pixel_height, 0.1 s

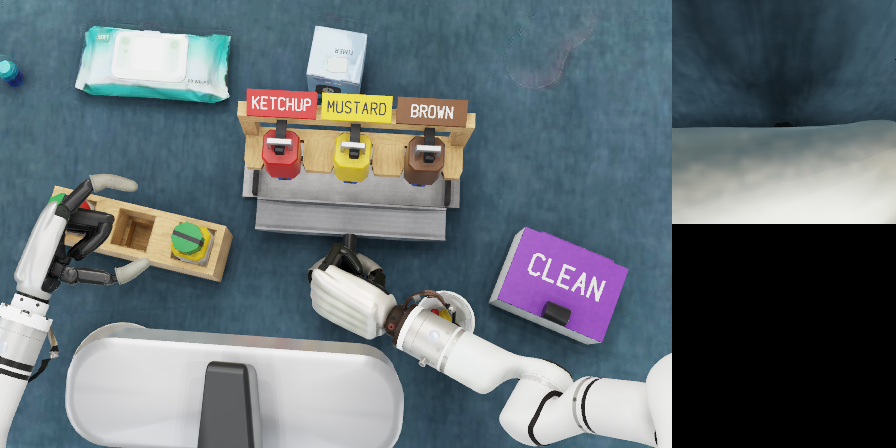R 17 1088 156, 2 86 50, -100 -1 7, 17, tips -16 98 114, -34 119 142, -32 81 87, -42 81 67, -56 83 55. L -224 903 163, 98 -6 17, -17 -11 98, 76, tips -2 80 134, 11 150 146, 18 80 84, 35 78 77, 50 82 63. Camera 1124, 0 98 18, 100 0 0

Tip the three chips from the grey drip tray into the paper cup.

R348257033500500498483t500500500 L134229221500500500506t500500500i500500500
